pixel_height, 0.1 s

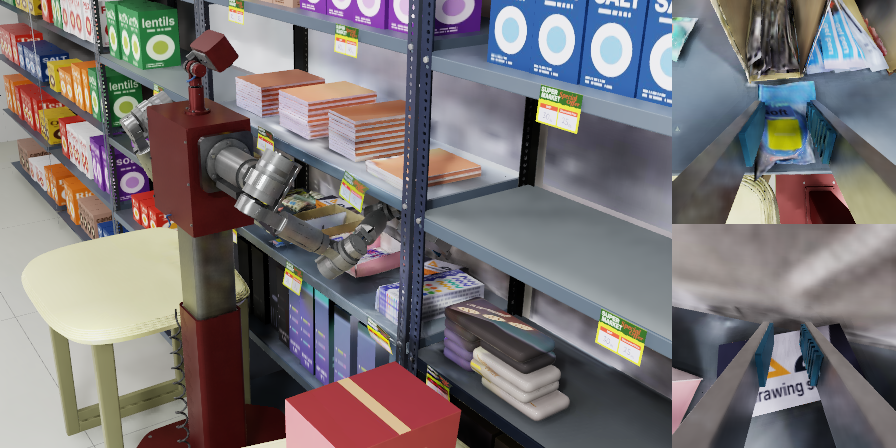R 318 1027 2264, 51 69 51, 70 0 -71, 24. L -170 1068 2475, 56 75 36, 54 0 -84, 37. Camera 1091, 0 38 92, 100 0 0

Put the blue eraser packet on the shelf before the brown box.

R443254064500500500499 L284238023500500500494
